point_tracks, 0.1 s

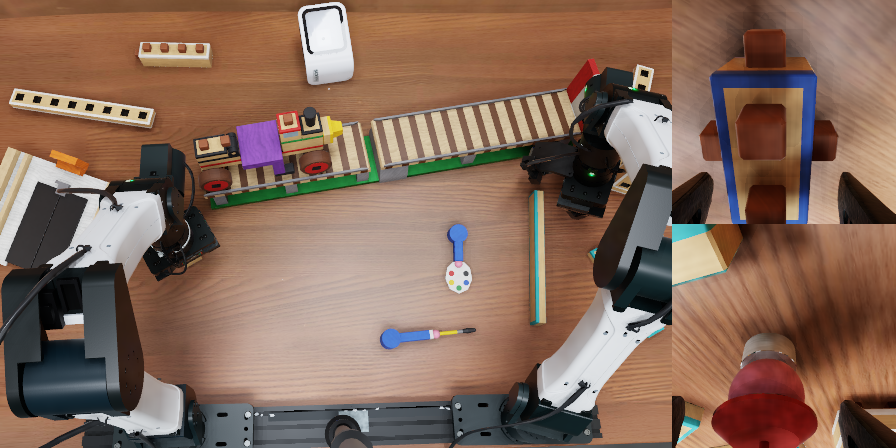R 408 -45 928, 23 40 89, 40 -87 29, 69. L -238 50 908, -1 31 95, 85 -50 17, 58. Camera 910, 1 -31 -95
0: (596.1, 159.9, 0.821)
1: (576.0, 219.9, 0.915)
2: (590.5, 173.7, 0.941)
10: (168.4, 233.1, 0.794)
11: (209.8, 242.8, 0.915)
12: (166.7, 267.2, 0.901)

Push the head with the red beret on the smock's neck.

0: (596.3, 160.1, 0.822)
1: (579.4, 209.3, 0.921)
2: (587.4, 184.1, 0.935)
10: (168.3, 233.2, 0.794)
11: (198.9, 249.0, 0.911)
12: (177.8, 260.9, 0.905)
